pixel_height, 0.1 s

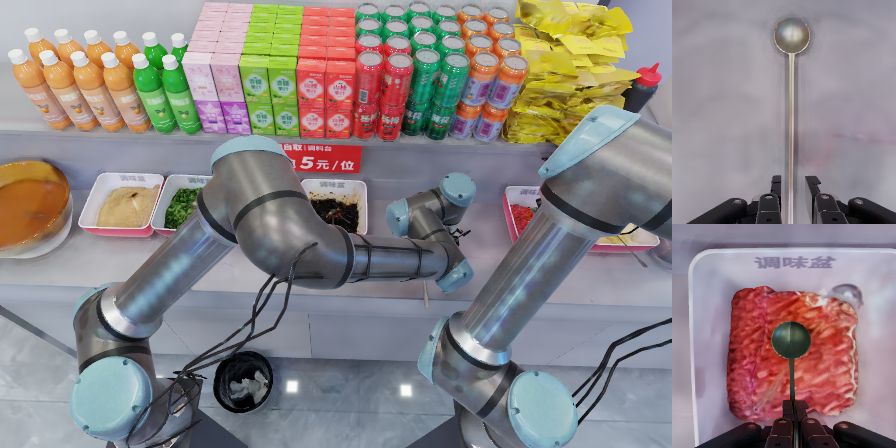R 613 934 644, 1 100 -5, 100 -1 -2, 5. L 276 993 567, 0 100 3, 100 0 -2, 23. Camera 1052, 2 83 56, 100 -3 0

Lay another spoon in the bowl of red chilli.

R549223110499500500495 L427255059500500500501
